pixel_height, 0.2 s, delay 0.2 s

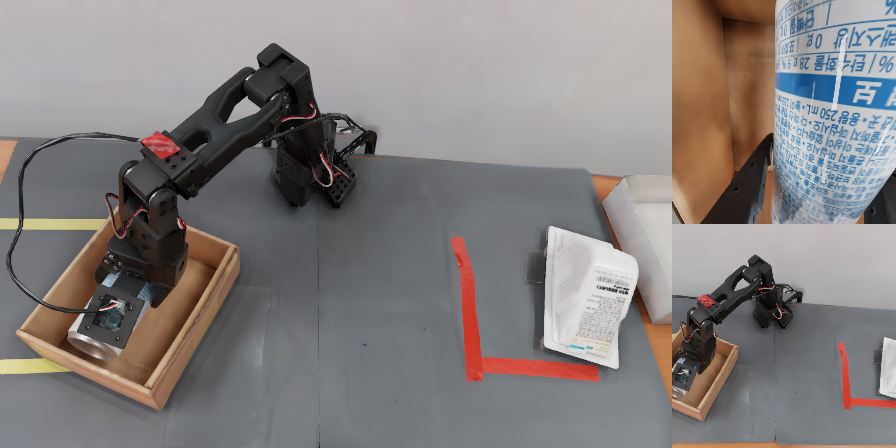R -156 516 244, -17 97 -20, -95 -11 28, 52. Camera 570, 8 83 55, 100 -10 0

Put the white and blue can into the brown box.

R142300038500501499460
